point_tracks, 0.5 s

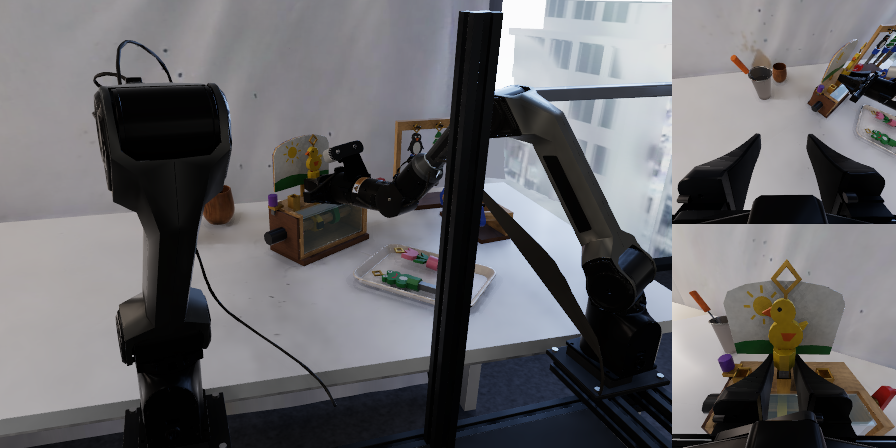R -42 -85 1159, -68 -18 71, 73 -27 63, 24. L -247 -68 888, -1 29 96, 100 -1 2, 60. Camera 528, 0 -92 -40
0: (356.7, 190.4, 1.073)
1: (307.0, 184.9, 1.145)
2: (323.2, 180.0, 1.172)
10: (155.7, 148.8, 0.773)
11: (203.6, 180.5, 0.889)
12: (152.1, 181.0, 0.887)

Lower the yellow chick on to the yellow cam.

0: (356.8, 196.4, 1.077)
1: (311.4, 189.3, 1.155)
2: (318.7, 187.0, 1.168)
10: (155.5, 148.9, 0.773)
11: (203.6, 180.6, 0.889)
12: (152.0, 181.1, 0.887)
